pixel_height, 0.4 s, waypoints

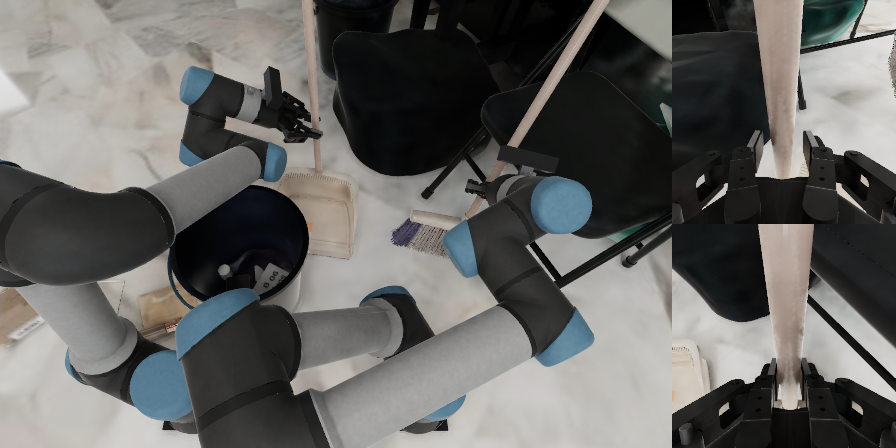R 323 648 468, 4 77 64, 97 11 -20, 18. L -40 678 675, 81 55 18, 15 10 -98, 37. Camera 992, 2 86 51, 100 -2 0

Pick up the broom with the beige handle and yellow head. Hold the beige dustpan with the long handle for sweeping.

R485191344500500500482 L314126315501500500463
